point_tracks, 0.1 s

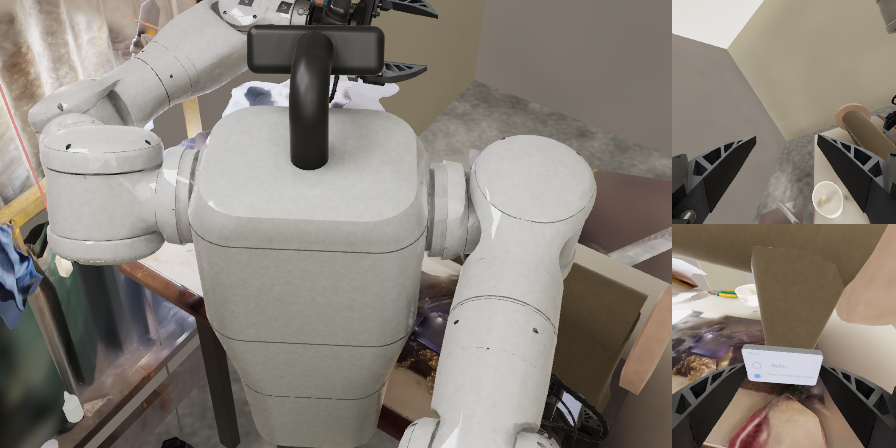R 294 251 1144, 39 -17 91, 90 28 -33, 83. L 125 -259 1171, 96 18 -20, -22 95 -20, 89. Camera 1093, 0 -69 -72
0: (533.9, 441.1, 1.036)
1: (512.4, 392.8, 1.161)
2: (585.8, 418.9, 1.127)
10: (342.5, 29.7, 1.195)
11: (416.8, 76.2, 1.160)
12: (431.8, 6.3, 1.182)

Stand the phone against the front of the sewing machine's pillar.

0: (527.9, 438.5, 1.058)
1: (519.3, 395.4, 1.182)
2: (579.1, 420.9, 1.147)
10: (342.5, 29.7, 1.195)
11: (416.7, 76.5, 1.160)
12: (431.9, 5.9, 1.182)
